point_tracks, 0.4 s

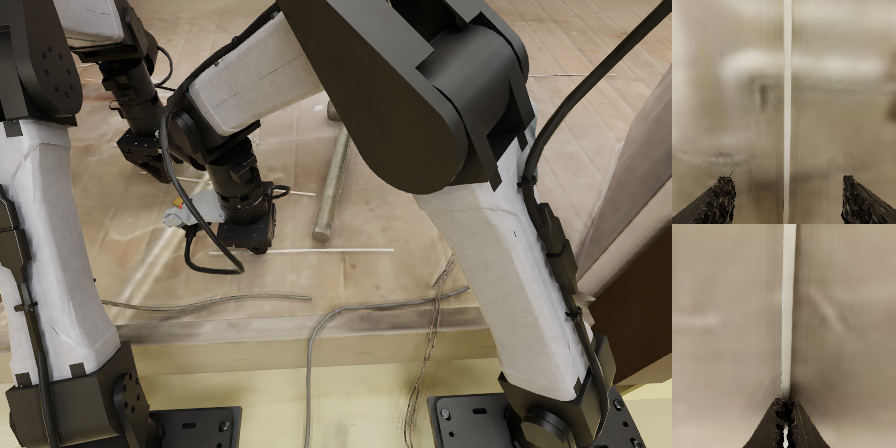R -115 35 580, 3 62 78, -2 -78 62, 5. L -290 -99 679, 2 63 78, -22 76 -61, 51. Camera 483, -3 -63 -78
0: (241.3, 192.8, 0.486)
1: (258.2, 254.3, 0.573)
2: (260.0, 240.9, 0.588)
10: (142.8, 108.9, 0.586)
11: (160.5, 181.9, 0.657)
12: (180.0, 154.6, 0.701)

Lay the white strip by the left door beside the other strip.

0: (242.7, 189.9, 0.480)
1: (257.3, 255.7, 0.563)
2: (260.3, 235.8, 0.586)
10: (147.8, 121.2, 0.604)
11: (164.9, 190.7, 0.676)
12: (183.2, 164.3, 0.719)
